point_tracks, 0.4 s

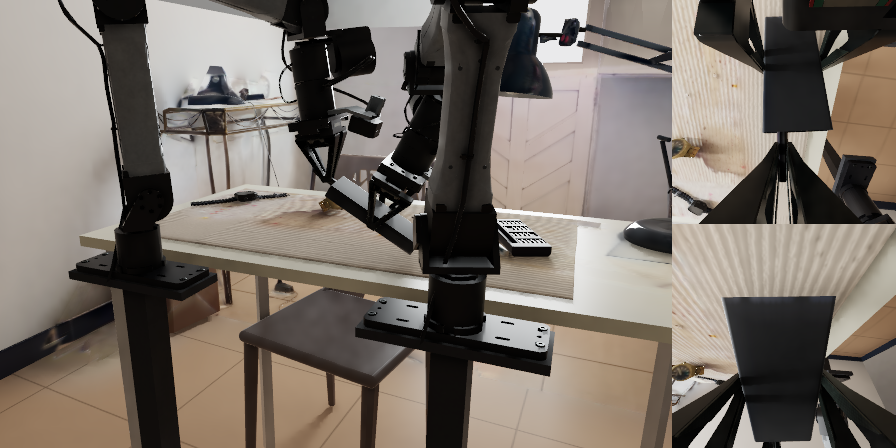R 69 -16 823, -42 80 42, -31 31 -90, 71. L -14 -82 846, 15 96 25, -33 29 -90, 11. Camera 279, 0 -96 -27
0: (418.7, 147.0, 0.772)
1: (387.4, 205.7, 0.863)
2: (373.6, 223.0, 0.782)
10: (315.1, 96.2, 0.816)
11: (323.9, 174.8, 0.832)
12: (330.5, 170.9, 0.860)

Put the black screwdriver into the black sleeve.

0: (418.8, 147.0, 0.772)
1: (384.6, 209.3, 0.845)
2: (377.0, 218.8, 0.800)
10: (319.4, 97.7, 0.817)
11: (329.7, 175.4, 0.839)
12: (333.9, 172.7, 0.857)
